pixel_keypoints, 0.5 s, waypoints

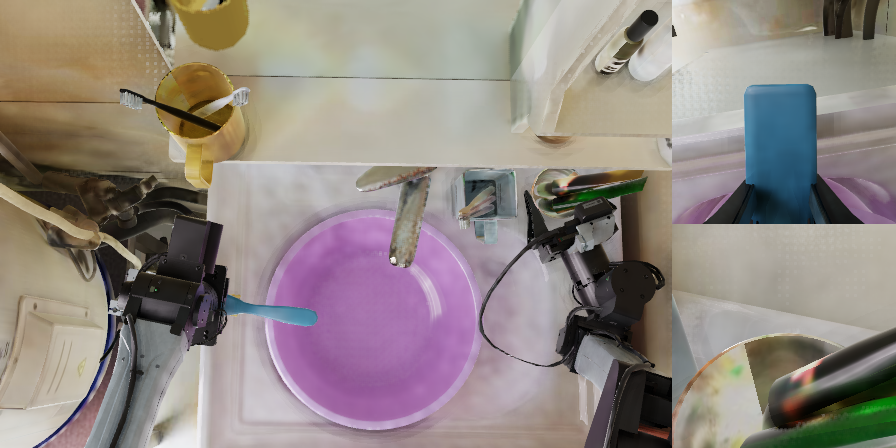R 311 -46 1102, -33 -90 28, 94 -34 1, 72. L -175 107 1056, 2 9 100, 14 -99 9, 25. Camera 1139, -1 -17 -99

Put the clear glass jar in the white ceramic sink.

R749569505679474505751436506 L355618500375605499372627501
